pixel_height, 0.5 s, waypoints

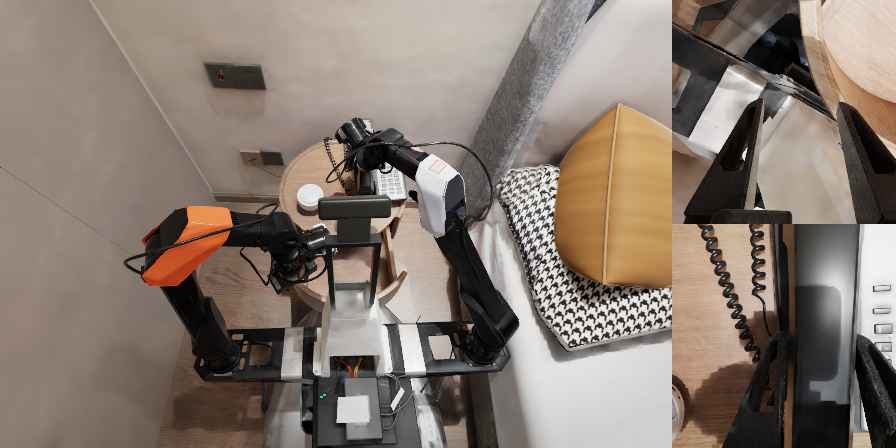R 70 745 597, 3 80 59, 100 -2 -2, 37. L -112 778 250, -2 100 0, 83 2 55, 42. Camera 992, -2 88 47, 100 2 0

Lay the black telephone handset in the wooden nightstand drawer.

R363158265503501502463 L294277233500510498501
